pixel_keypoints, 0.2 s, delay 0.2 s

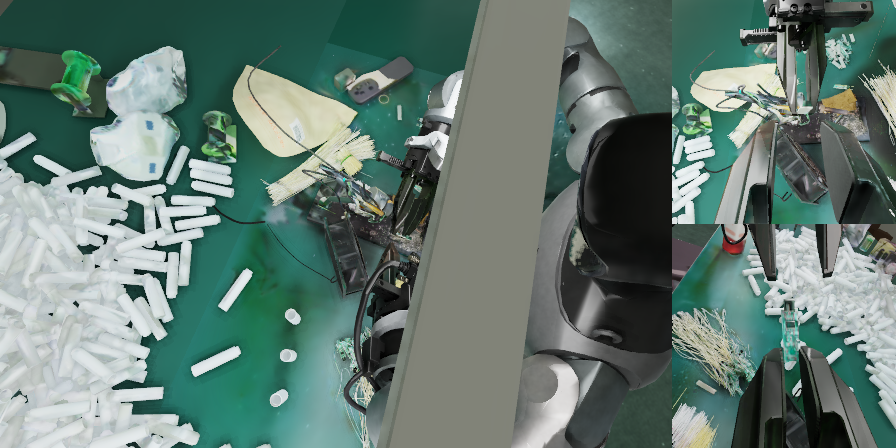R 79 5 473, -39 92 -5, -90 -39 -19, 7. L 73 35 425, 11 -67 74, 87 42 25, 24. Camera 705, 0 -33 -95

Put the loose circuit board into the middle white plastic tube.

R601371496569509493556499495 L566696509585562506549535508
